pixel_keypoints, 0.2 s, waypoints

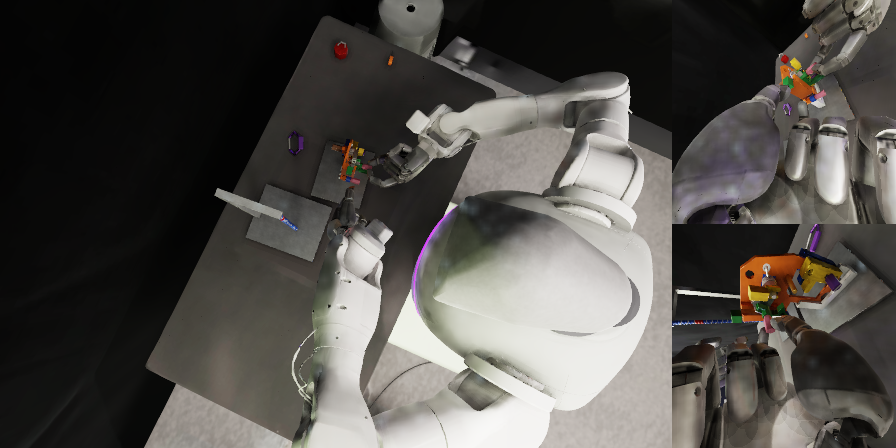R 86 -142 935, -98 -3 21, 16 -78 60, 11, tips -47 -78 195, -45 -94 195, -29 -70 100, -9 -76 95, 8 -85 85. L 36 -73 870, 28 -87 40, -9 39 91, 23, tips -45 81 193, -43 110 192, -23 78 97, -4 79 90, 17 85 83. Camera 1089, 0 -9 -100

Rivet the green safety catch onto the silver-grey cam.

R580417500532426495534408505t496507503i498495503 L501521500514461504516447496t500501500m500500500
